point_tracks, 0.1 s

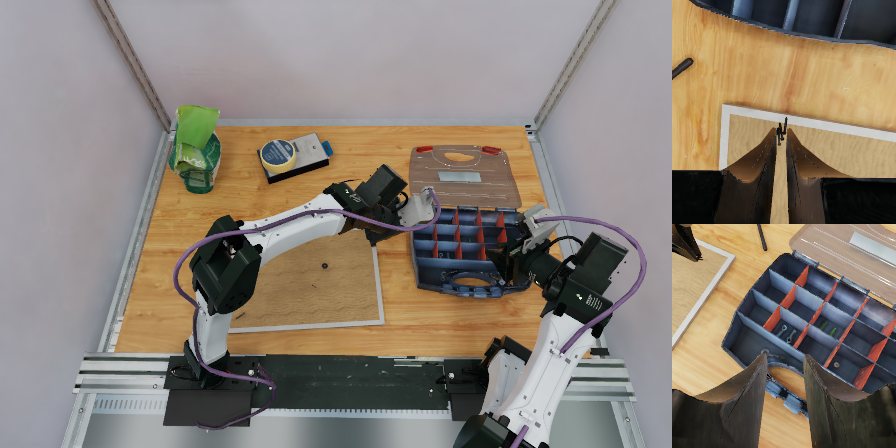R 323 53 819, -45 -49 75, 87 -45 23, 30. L 122 26 956, 56 22 80, 17 91 -37, 6. Camera 969, -2 -49 -87
0: (545.8, 286.2, 0.730)
1: (486.5, 255.9, 0.813)
2: (505.6, 244.5, 0.825)
10: (361.7, 223.6, 0.860)
11: (388.9, 240.1, 0.951)
12: (386.5, 229.8, 0.961)

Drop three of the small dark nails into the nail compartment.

0: (545.9, 286.2, 0.729)
1: (486.5, 255.9, 0.813)
2: (505.7, 244.5, 0.825)
10: (377.9, 219.2, 0.872)
11: (408.7, 227.3, 0.959)
12: (405.3, 219.5, 0.967)
